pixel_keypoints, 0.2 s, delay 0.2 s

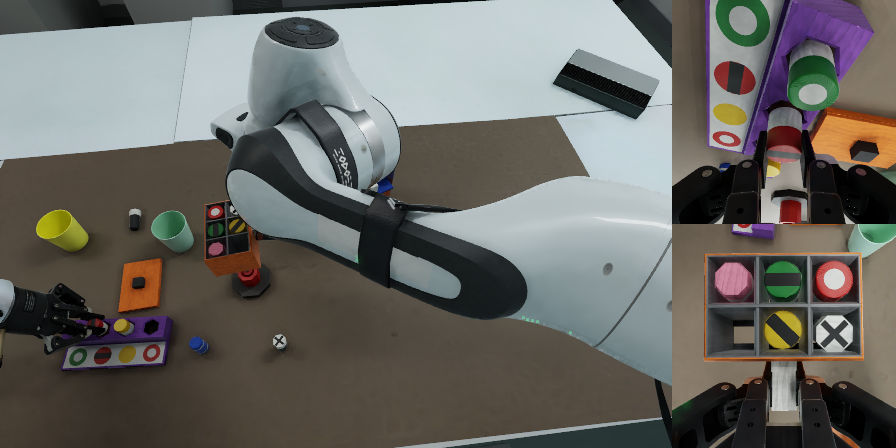R -122 9 619, -27 55 79, -18 -84 52, 19. L -480 201 751, 43 39 82, -35 -76 54, 26. Camera 810, 0 -51 -86

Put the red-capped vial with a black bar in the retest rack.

R437440500428516508426500492 L199635504264643496264657515
